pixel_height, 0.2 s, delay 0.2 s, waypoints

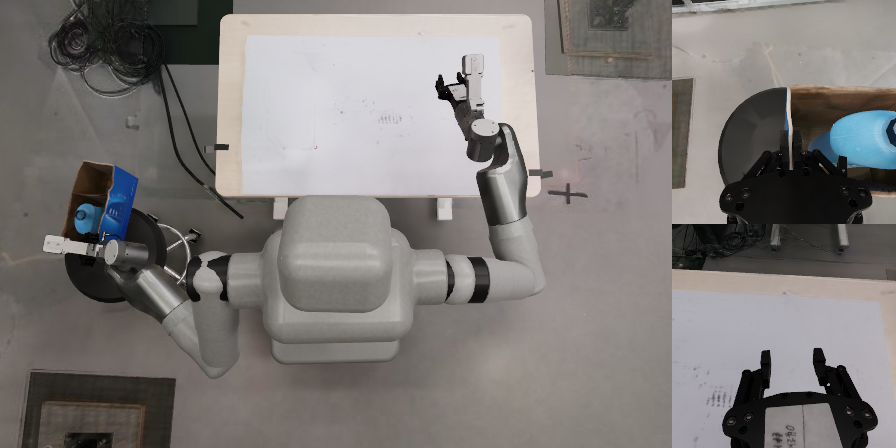R 304 1110 521, -11 55 83, 99 -1 13, 41. L -678 1241 97, -78 61 10, 13 -1 99, 4. Camera 1323, 1 99 13, 100 -1 0

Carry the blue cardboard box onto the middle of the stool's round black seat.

R450080213500500500501 L080271053499493499497
